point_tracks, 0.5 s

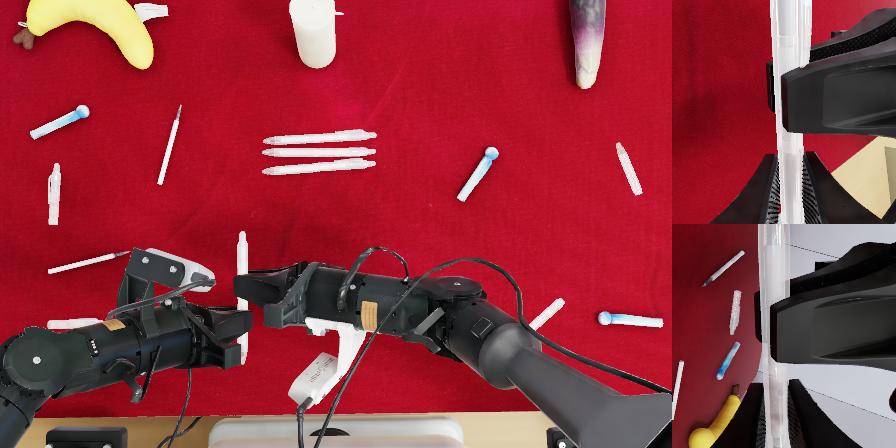R -94 66 695, -93 -10 35, -37 17 -91, 10. L -107 103 699, 68 -9 73, 74 14 -66, 10. Camera 853, -1 -5 -100
0: (353.3, 301.1, 0.653)
1: (255.3, 281.7, 0.709)
2: (241.7, 288.8, 0.681)
10: (137.2, 344.4, 0.611)
11: (245.9, 322.4, 0.689)
12: (228.5, 315.8, 0.709)

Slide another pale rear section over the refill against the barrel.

0: (352.3, 297.9, 0.653)
1: (257.8, 277.6, 0.716)
2: (236.9, 288.3, 0.674)
10: (136.3, 343.6, 0.611)
11: (242.1, 319.8, 0.692)
12: (230.4, 315.4, 0.705)
